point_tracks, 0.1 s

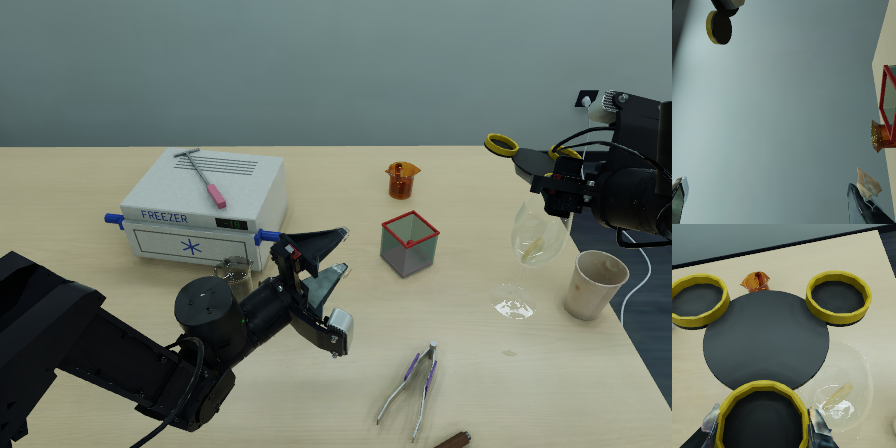R 265 -41 549, -16 -18 97, 97 15 19, 42. L 3 39 605, 74 -54 39, 2 60 80, 81. Camera 605, 0 -76 -65
0: (644.4, 202.1, 0.432)
1: (538.8, 184.3, 0.543)
2: (585.1, 193.2, 0.554)
10: (263.5, 311.7, 0.558)
11: (338.8, 274.6, 0.645)
12: (337.3, 231.3, 0.564)

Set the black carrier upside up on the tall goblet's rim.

0: (648.3, 210.8, 0.442)
1: (572.5, 194.2, 0.559)
2: (589.0, 194.6, 0.560)
10: (249.3, 329.4, 0.559)
11: (325.6, 300.5, 0.652)
12: (310.3, 242.2, 0.597)
